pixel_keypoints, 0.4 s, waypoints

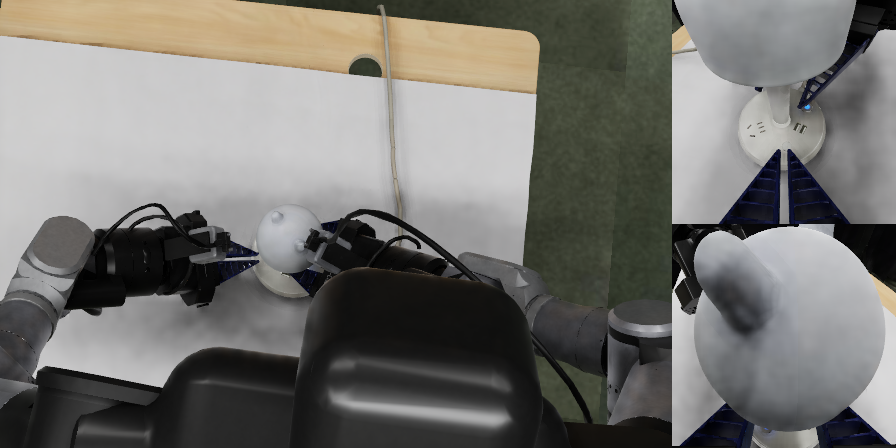R -58 33 1493, -81 -23 54, 37 -91 16, 46. L -115 47 1519, 83 -2 56, 14 98 -17, 9. Camera 1586, 0 -17 -99

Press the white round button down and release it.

R528567500447564500464502500 L337566503417568503415547502
